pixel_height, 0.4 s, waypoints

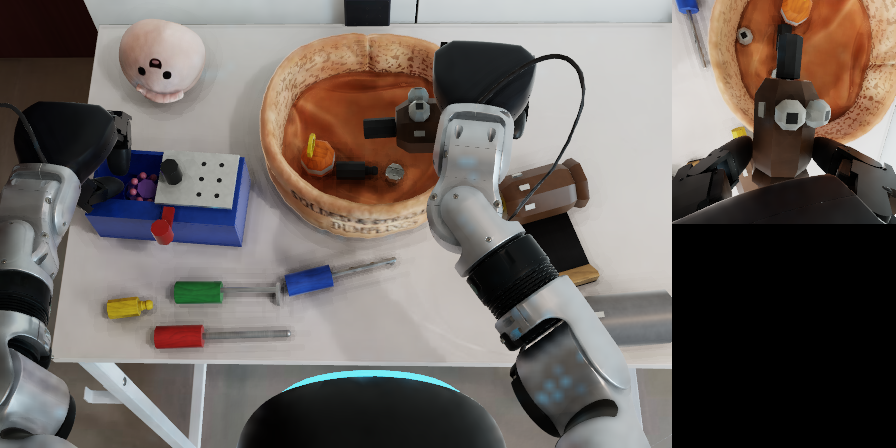R 94 733 426, -5 99 10, -8 -10 99, 48, tips -17 56 129, -18 113 126, -50 44 58. L -249 794 404, 13 99 5, 28 -8 96, 4, tips 6 79 119, 8 89 125, 46 41 54. Camera 849, -3 92 40, 100 3 0

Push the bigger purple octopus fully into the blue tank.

R458122116500500500452t500500500i500500500m500500500 L122179053501506505497t500499500i500501500
